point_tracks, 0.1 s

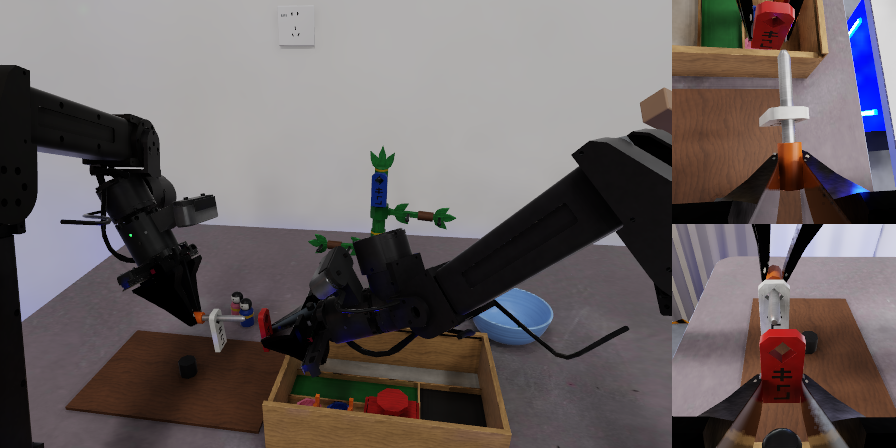R -82 145 595, -91 28 29, 18 -38 91, 23. L -188 118 597, 47 88 7, -16 16 -97, 13. Camera 478, 0 -93 -38
0: (358.8, 315.6, 0.559)
1: (267.6, 346.8, 0.575)
2: (277.6, 326.7, 0.614)
10: (145.4, 233.8, 0.589)
11: (185.0, 319.8, 0.580)
12: (197.0, 310.7, 0.613)

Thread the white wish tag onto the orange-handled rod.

0: (348.3, 316.8, 0.561)
1: (257.8, 345.4, 0.578)
2: (265.5, 329.5, 0.608)
10: (145.3, 233.7, 0.589)
11: (187.5, 317.8, 0.587)
12: (194.7, 312.4, 0.606)
